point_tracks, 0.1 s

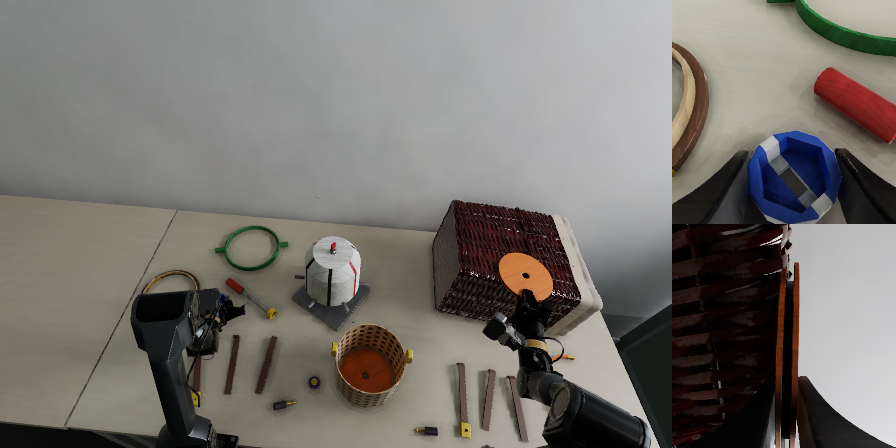R 459 175 866, 26 -72 65, 11 -64 -76, 10. L -342 226 1045, -14 -25 96, 99 -10 12, 47. Camera 962, 3 -66 -75
0: (530.0, 342.4, 0.789)
1: (522.5, 299.2, 0.878)
2: (528.9, 293.2, 0.855)
10: (210.8, 322.9, 0.930)
11: (230.4, 300.2, 1.049)
12: (206.8, 303.1, 1.041)

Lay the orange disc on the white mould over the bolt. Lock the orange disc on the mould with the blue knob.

0: (530.1, 342.4, 0.789)
1: (523.6, 298.2, 0.874)
2: (527.8, 294.2, 0.859)
10: (210.7, 322.8, 0.930)
11: (222.4, 301.2, 1.046)
12: (214.8, 302.1, 1.044)
